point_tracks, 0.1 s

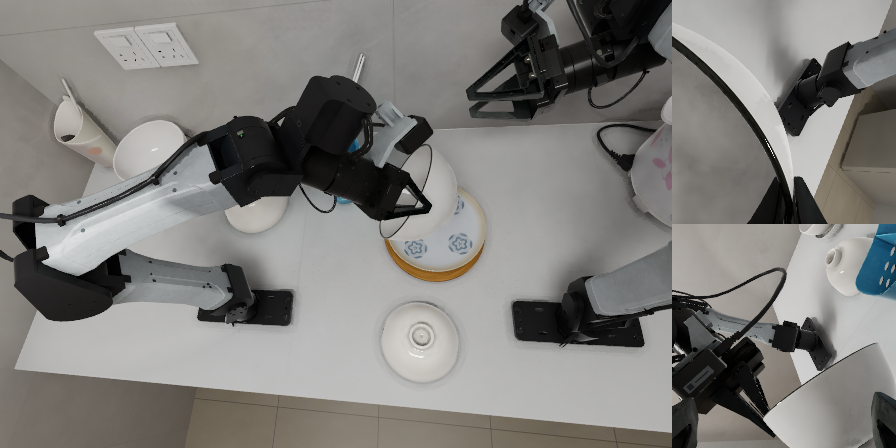R 192 -165 478, -90 22 38, 38 -3 92, 88. L 116 -27 493, 87 28 40, 30 36 -89, 6. Camera 727, -16 -39 -90
0: (583.6, 65.3, 0.432)
1: (479.0, 87.6, 0.428)
2: (479.9, 111.1, 0.527)
10: (345.5, 175.1, 0.444)
11: (425.1, 207.2, 0.481)
12: (415.7, 201.5, 0.504)

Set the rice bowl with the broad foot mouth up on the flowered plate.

0: (577.7, 74.2, 0.448)
1: (474.8, 99.6, 0.450)
2: (481.9, 123.2, 0.547)
10: (362.0, 175.1, 0.434)
11: (429.2, 209.3, 0.493)
12: (421.7, 201.9, 0.508)
